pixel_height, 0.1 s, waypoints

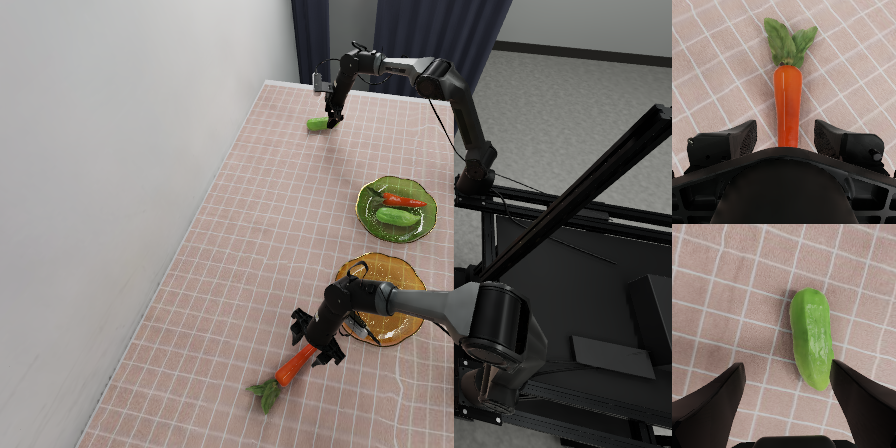R -27 744 901, -32 95 4, -10 -7 99, 72. L -68 758 121, -38 86 -33, -72 -5 69, 58. Camera 821, 0 85 52, 100 0 0

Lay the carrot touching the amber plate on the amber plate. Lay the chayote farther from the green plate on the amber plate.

R326114074503493503501 L305351063500501500501
